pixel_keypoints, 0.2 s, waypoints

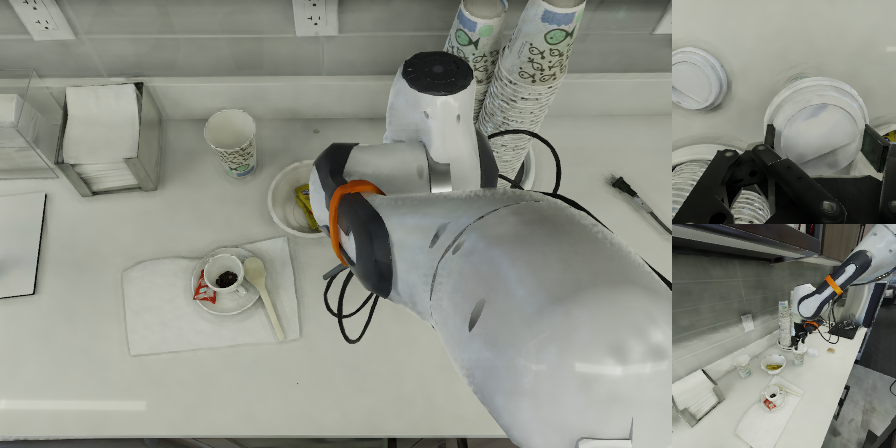R 101 5 845, 2 45 89, -100 0 2, 74. Camera 893, -1 -45 -89

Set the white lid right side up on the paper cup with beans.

R574444506583504506547504505
